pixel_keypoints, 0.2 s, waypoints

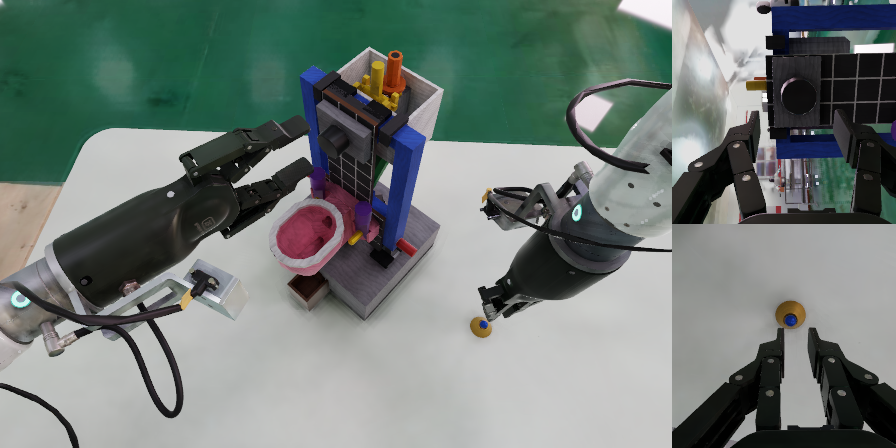R 230 123 584, 0 47 88, 98 -19 10, 19. L -36 -79 427, 81 -52 27, 2 49 87, 59. Camera 651, -3 -49 -87

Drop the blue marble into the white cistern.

R691591511644639508671630508 L361475500468423504461344495
